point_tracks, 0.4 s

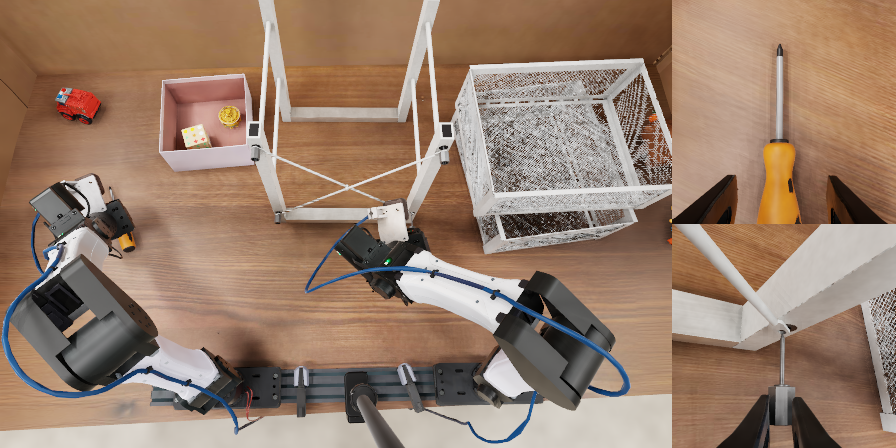R 152 20 863, 39 -39 83, 86 -16 -48, 13. L -471 -16 892, -26 -23 94, 90 -41 15, 44. Camera 893, 0 -34 -94
0: (394.5, 261.1, 0.764)
1: (403.3, 234.9, 0.871)
2: (418.4, 232.5, 0.856)
10: (97.0, 229.9, 0.780)
11: (127.4, 210.0, 0.897)
12: (97.8, 222.4, 0.888)

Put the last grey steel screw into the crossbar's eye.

0: (395.0, 259.8, 0.765)
1: (406.5, 233.4, 0.870)
2: (415.8, 231.9, 0.860)
10: (97.2, 229.9, 0.780)
11: (127.7, 210.0, 0.897)
12: (97.8, 222.5, 0.888)
